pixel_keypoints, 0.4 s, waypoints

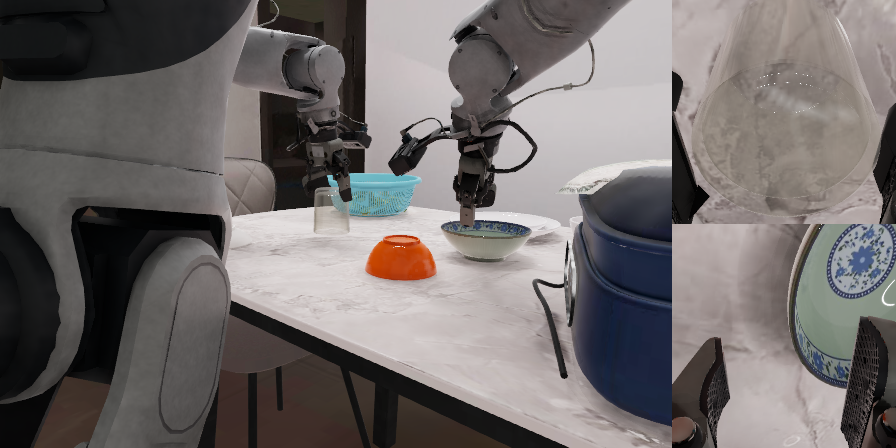R 212 -18 795, 7 80 59, 40 -57 72, 48. L -7 -57 1015, 14 94 31, 70 13 -70, 72. Camera 222, 0 -98 -18

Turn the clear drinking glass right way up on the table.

R634345545592455520615438537 L469325495504405488479416476
